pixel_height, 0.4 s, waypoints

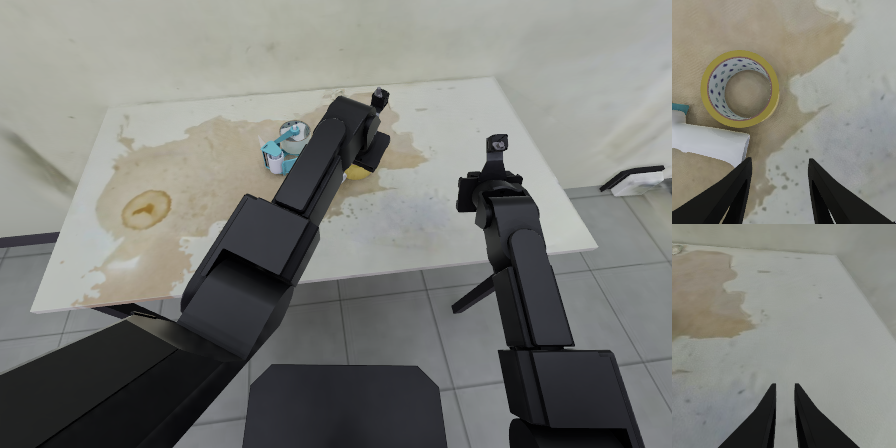R 279 481 382, 10 53 84, 99 -13 -4, 13. L 58 483 433, 20 92 35, 87 0 -49, 43. Base. Camera 604, 0 87 50, 100 0 0

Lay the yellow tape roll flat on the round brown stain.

R474178123500500500501 L364160121499501499499 B518492497
